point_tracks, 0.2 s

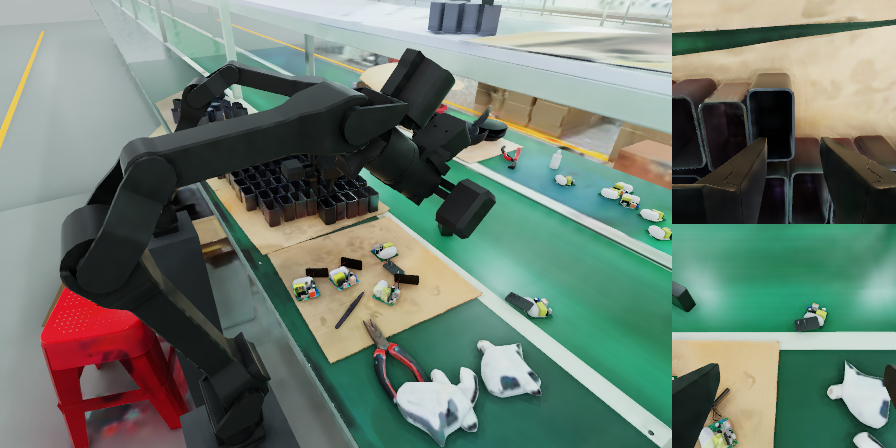R 162 -29 558, 66 33 68, 49 49 -72, 86. L -35 -83 979, 1 83 56, -91 23 -33, 28. Camera 568, -1 -83 -56
0: (404.0, 168.1, 0.477)
1: (425.1, 188.3, 0.596)
2: (477.3, 222.1, 0.520)
10: (320.7, 145.7, 0.911)
11: (313.0, 192.7, 0.971)
12: (331.0, 188.7, 0.987)

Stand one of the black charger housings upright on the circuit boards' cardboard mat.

10: (319.9, 149.1, 0.916)
11: (315.0, 195.2, 0.977)
12: (328.3, 192.1, 0.989)
